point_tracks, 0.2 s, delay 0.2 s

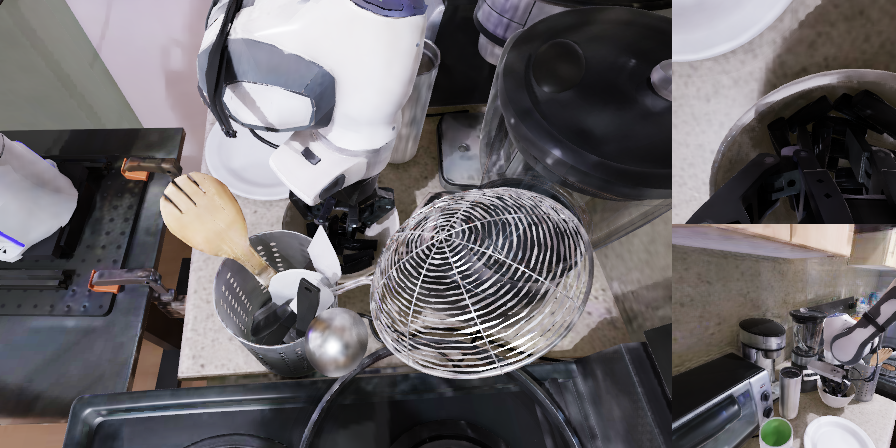R 1 3 576, -9 50 86, 100 7 6, 31. Camera 546, -1 -48 -88
0: (345.6, 176.2, 0.473)
1: (319.0, 225.0, 0.575)
2: (354.2, 227.7, 0.578)

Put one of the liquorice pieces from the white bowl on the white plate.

0: (344.0, 176.3, 0.475)
1: (328.3, 226.9, 0.577)
2: (342.2, 227.9, 0.578)
